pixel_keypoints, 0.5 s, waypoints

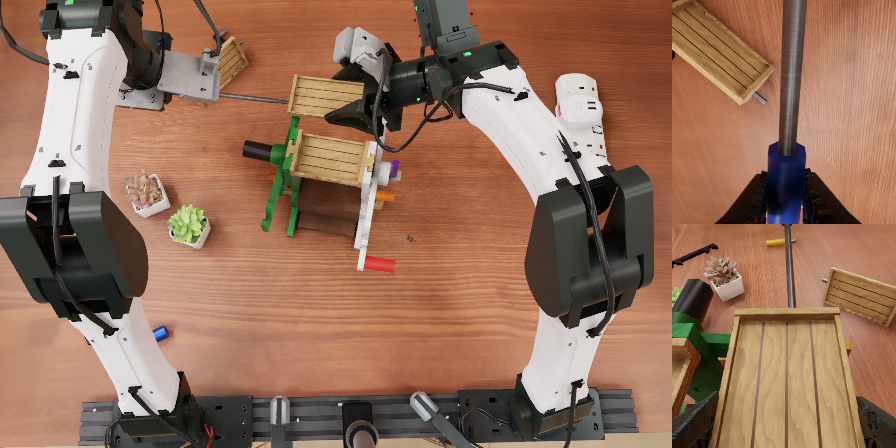R 2 -176 793, -85 7 52, 14 -93 35, 62. L -254 -199 820, -1 3 100, -11 99 -3, 15. Camera 880, -1 -30 -95

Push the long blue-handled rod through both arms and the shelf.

R590280472508321487513283468 L299257503327307503328288503
